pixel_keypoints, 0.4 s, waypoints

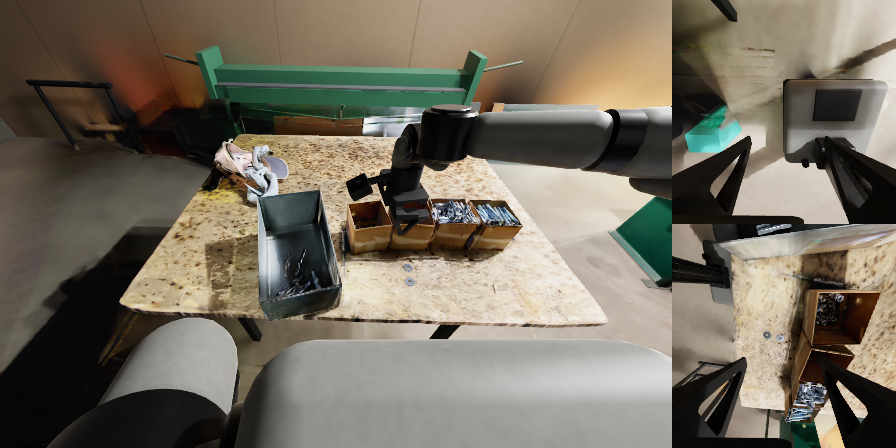R 130 -18 522, 0 69 73, -16 -72 68, 89. L -178 559 718, 0 59 81, 100 0 1, 89. Base. Camera 564, 0 -70 -71

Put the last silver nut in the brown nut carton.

R570421498568520491551465502 L433777500460774500424774500 B500500500
